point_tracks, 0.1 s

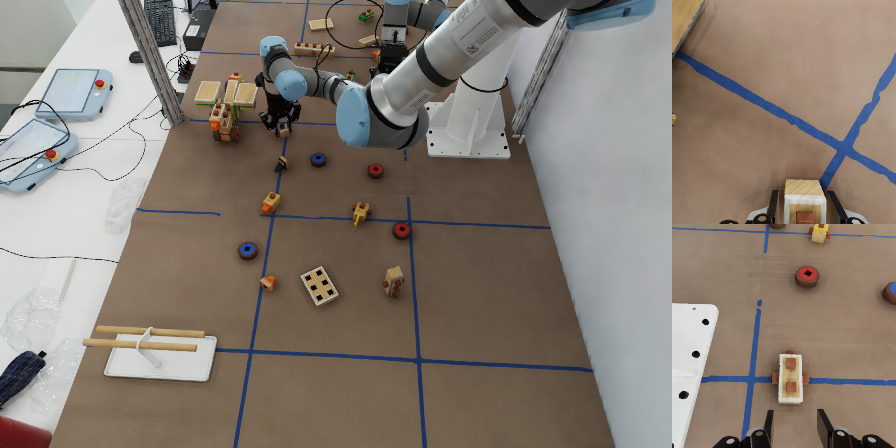R 175 -428 1435, -4 89 45, -100 -4 -1, 45. L -179 -313 1431, 0 58 81, 89 -37 26, 45. Camera 1007, 0 -58 -82
0: (391.3, 59.3, 1.381)
1: (397.4, 97.6, 1.436)
2: (378.2, 96.7, 1.435)
10: (279.1, 101.8, 1.334)
11: (291.9, 127.9, 1.440)
12: (273.9, 133.9, 1.423)

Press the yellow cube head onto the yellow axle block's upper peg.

0: (391.3, 59.3, 1.381)
1: (397.5, 97.6, 1.436)
2: (378.1, 96.7, 1.435)
10: (278.8, 100.1, 1.328)
11: (291.7, 126.4, 1.434)
12: (273.6, 132.4, 1.417)
